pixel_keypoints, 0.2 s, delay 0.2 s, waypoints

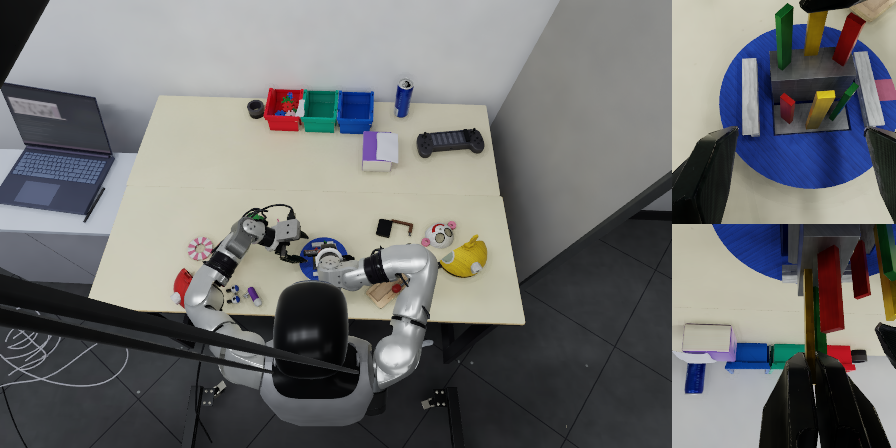R -20 59 1015, -4 -29 96, -100 7 -2, 4. L -85 65 1046, 78 29 56, 0 89 -46, 64. Camera 1058, -2 -47 -88

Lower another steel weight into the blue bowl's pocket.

R494562505496534504490536505 L429518500468558500469515500
